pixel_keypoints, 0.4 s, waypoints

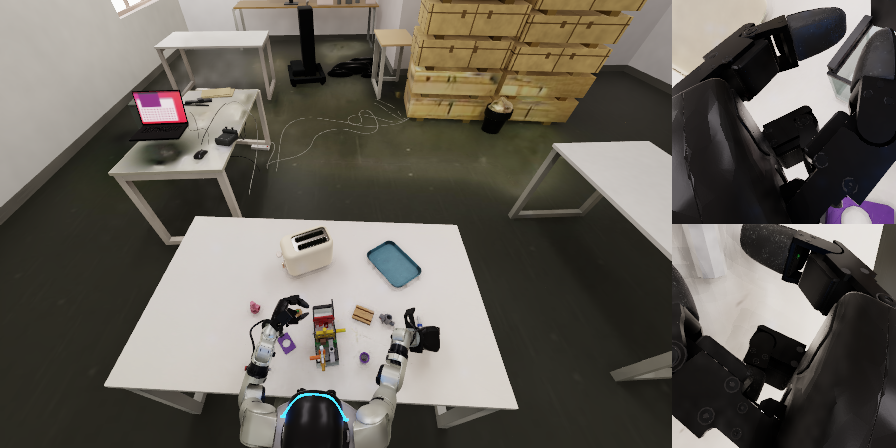R 337 423 1064, 2 33 95, 99 -15 3, 40, tips 4 60 132, 1 110 128, -40 44 61. L -105 309 970, 97 7 23, 8 80 -60, 15, tips -2 -75 129, -1 -94 131, -41 -42 56. Camera 1088, 0 -67 -74

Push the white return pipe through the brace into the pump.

R595663502582661503587659502t502515496i503487497 L437628500471638497471619503t500500500i500501500
